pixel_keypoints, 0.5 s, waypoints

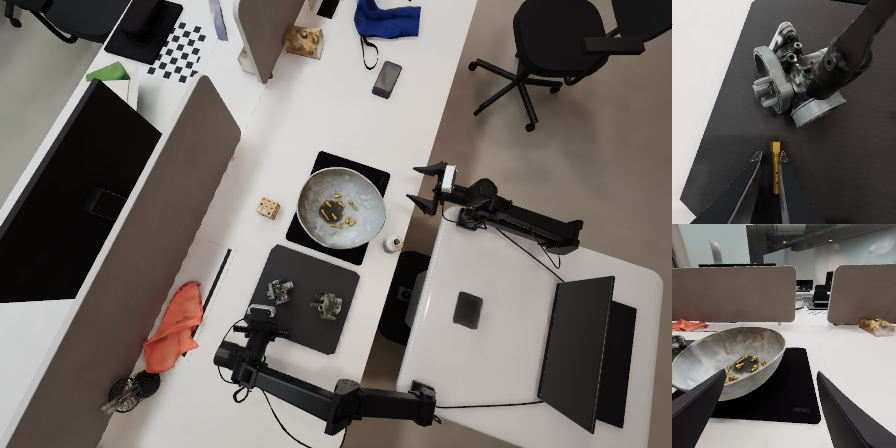R 237 -126 838, -96 -29 4, 29 -93 22, 88. L -217 291 893, 7 -45 89, 99 13 -1, 18. Camera 967, 1 -20 -98

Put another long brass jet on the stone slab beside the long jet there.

R615455500 L422692367439636383423634377
